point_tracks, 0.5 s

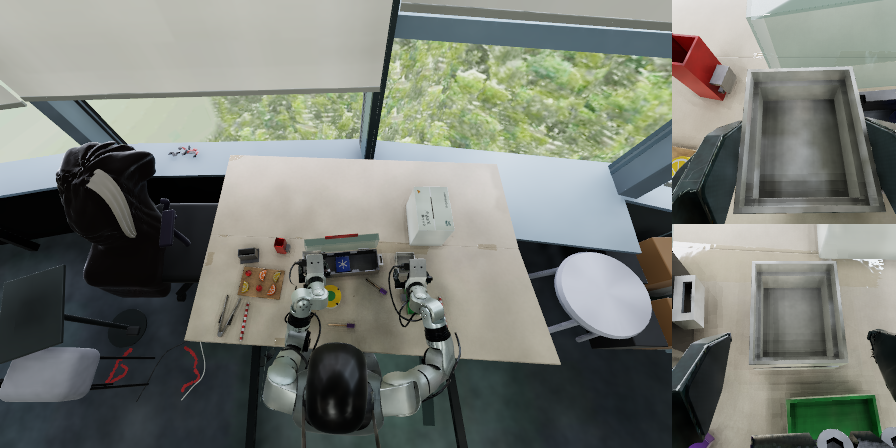R 246 156 1002, 0 -40 92, 100 -1 0, 81. L -78 130 989, -15 -47 87, 99 -3 16, 65. Camera 1050, -1 -43 -90
0: (417.4, 291.7, 0.892)
1: (393.6, 270.3, 1.002)
2: (423.3, 270.0, 1.002)
10: (316.1, 286.1, 0.885)
11: (325.3, 262.2, 0.996)
12: (299.9, 263.5, 0.983)

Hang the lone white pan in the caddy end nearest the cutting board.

0: (417.4, 291.7, 0.892)
1: (393.5, 270.2, 1.003)
2: (423.5, 270.0, 1.002)
10: (321.0, 284.7, 0.894)
11: (328.8, 261.3, 1.005)
12: (306.7, 262.3, 0.994)
